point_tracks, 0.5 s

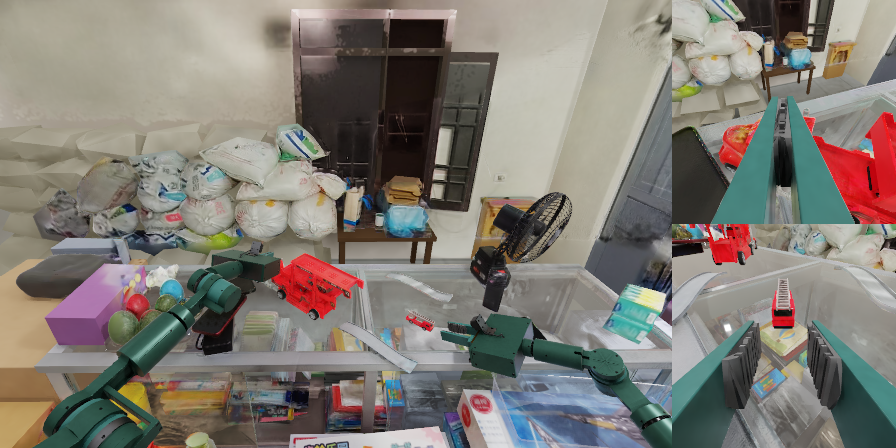R 283 266 793, -71 4 70, 65 -33 68, 32. L -197 97 946, 29 -7 95, 95 14 -28, 0. Base. Camera 614, 0 -90 -44
0: (502.2, 342.3, 0.708)
1: (445.7, 337.5, 0.775)
2: (454.3, 325.8, 0.810)
10: (246.7, 264.7, 0.832)
11: (272.3, 257.3, 0.943)
12: (266.3, 256.2, 0.949)
base: (0.000, 0.000, 0.000)

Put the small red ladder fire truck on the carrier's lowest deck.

0: (501.1, 342.1, 0.711)
1: (446.0, 335.7, 0.783)
2: (452.5, 327.1, 0.809)
base: (0.000, 0.000, 0.001)
